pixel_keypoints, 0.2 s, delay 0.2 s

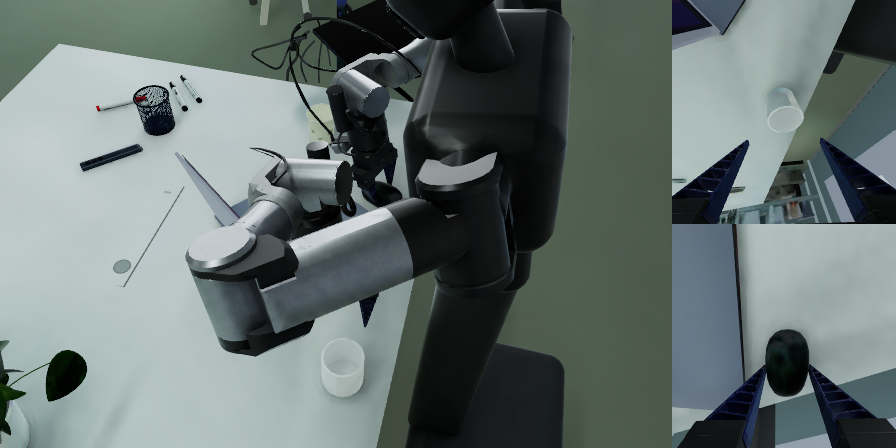R 107 -78 1402, 15 66 74, 60 -66 46, 61. L -3 171 1022, 15 81 56, 99 -10 -13, 103. Camera 1047, 0 -65 -76

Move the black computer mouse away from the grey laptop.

R542372485538444489554418484 L487568500535643500463652500
